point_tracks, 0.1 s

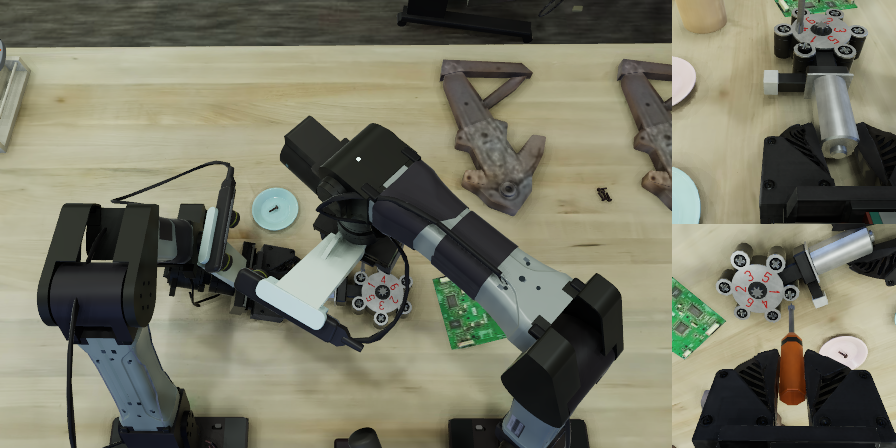R 39 37 792, 4 35 94, -87 -45 20, 20. L -46 105 907, 95 19 24, -9 92 -38, 29. Camera 893, -1 -38 -93
0: (364.4, 220.1, 0.679)
1: (376.5, 256.9, 0.788)
2: (351.5, 243.9, 0.796)
10: (232.8, 277.2, 0.878)
11: (305.8, 304.2, 0.897)
12: (309.0, 274.9, 0.916)

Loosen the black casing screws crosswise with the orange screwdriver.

0: (384.8, 234.2, 0.666)
1: (385.5, 270.4, 0.774)
2: (377.4, 258.7, 0.781)
10: (232.8, 277.2, 0.878)
11: (306.7, 295.5, 0.903)
12: (308.0, 283.4, 0.910)
